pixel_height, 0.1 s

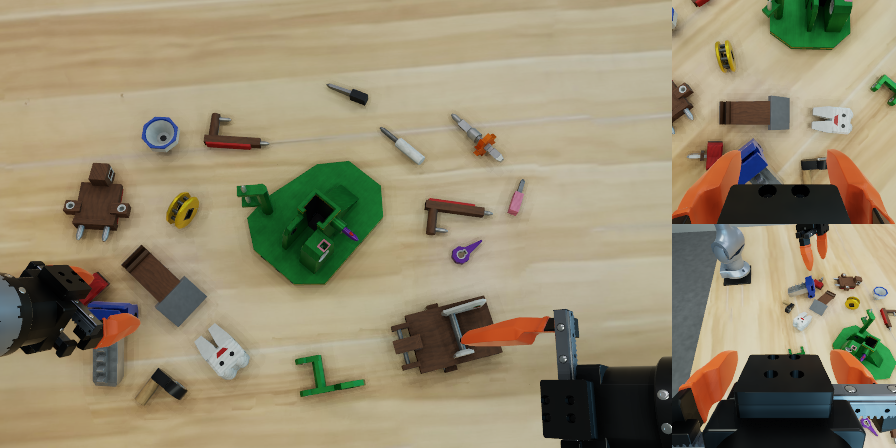R 101 447 0, -75 66 2, 5 2 100, 91. L -227 578 101, 30 92 24, 75 -7 -65, 62. Camera 756, 0 95 30, 100 0 0

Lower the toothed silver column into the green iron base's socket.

L102294171497492503499
